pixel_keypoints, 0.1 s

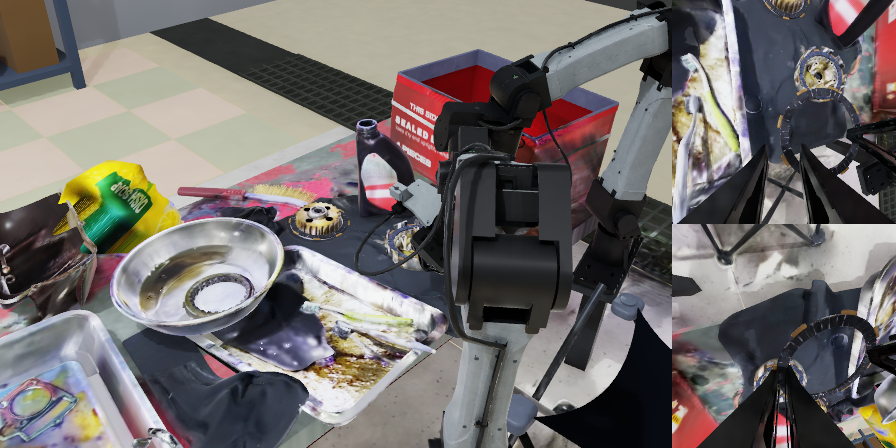R 224 15 1075, -15 87 48, -83 15 -54, 10. L 149 51 1003, -15 44 89, 73 -56 40, 35. Camera 741, 0 -82 -57

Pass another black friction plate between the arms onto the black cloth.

R655413499639510496630513501 L617501509607537507585566510
